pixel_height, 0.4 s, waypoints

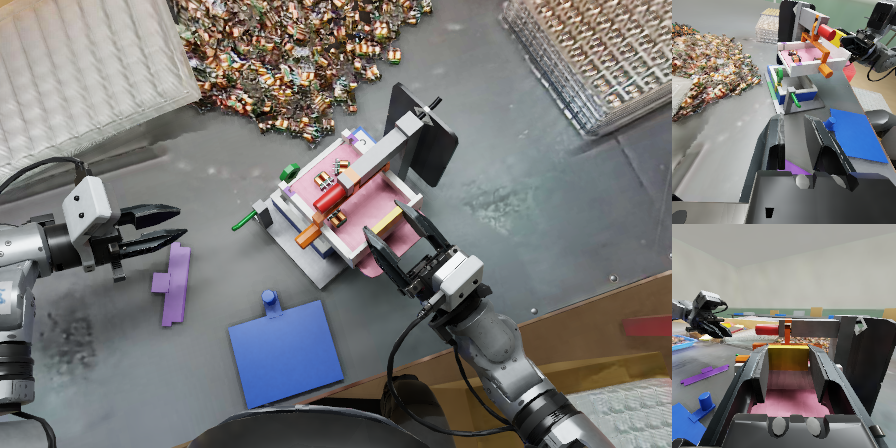R 55 572 173, -65 -24 72, 74 -1 67, 40. L -187 602 180, 86 38 34, 40 -10 -91, 21. Camera 718, 0 96 28, 100 0 0

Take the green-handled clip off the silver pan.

R386221147498500498460 L201201113543533533501
